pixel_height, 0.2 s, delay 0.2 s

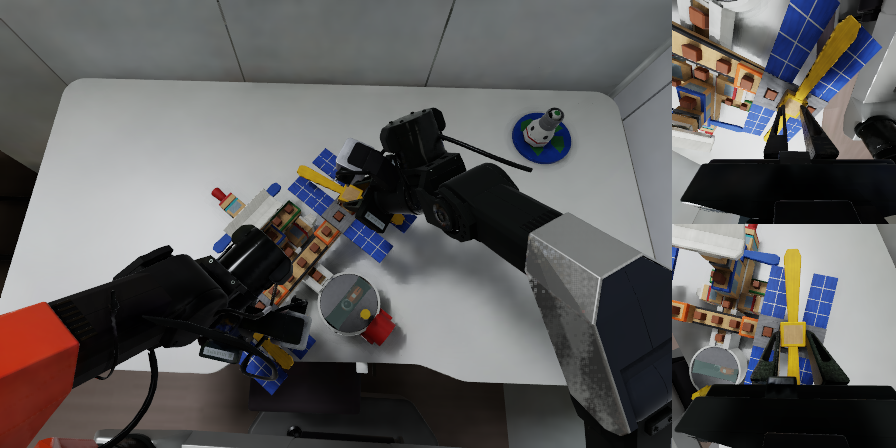R 29 572 241, -55 78 30, 44 -4 90, 31. L -138 584 42, 0 100 -1, -21 -1 -98, 19. Camera 690, 0 95 32, 100 0 0

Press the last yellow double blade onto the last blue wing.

R356201101494500498489 L243323101502500500501
